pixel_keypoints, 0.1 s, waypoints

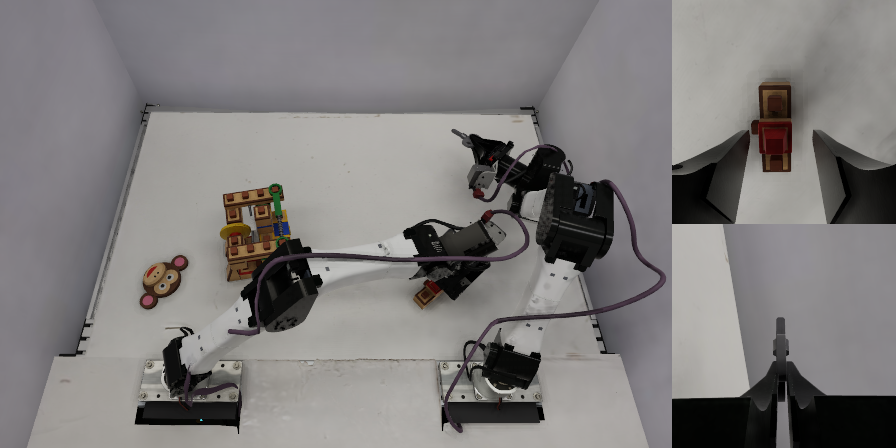R 334 -200 1071, -75 -55 37, 17 -69 -70, 6. L 237 113 953, 42 12 90, 63 68 -38, 55. Camera 965, 1 -49 -87

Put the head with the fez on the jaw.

R681414501635382498638372503 L595585532614604532593571528
